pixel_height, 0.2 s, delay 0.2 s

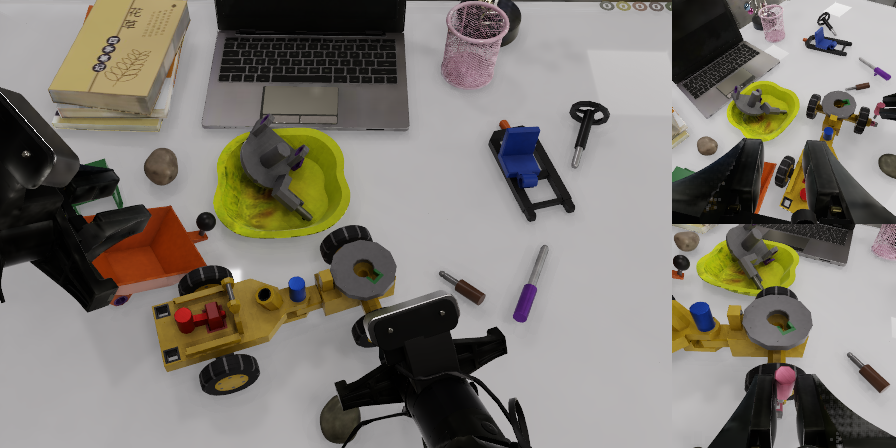R 63 630 300, -23 52 83, 95 -8 31, 11. L -176 440 321, 54 57 62, 66 16 -73, 24. Camera 726, 0 83 56, 100 0 0

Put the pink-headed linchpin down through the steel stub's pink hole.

R397334089502499501489 L116202286500500500499
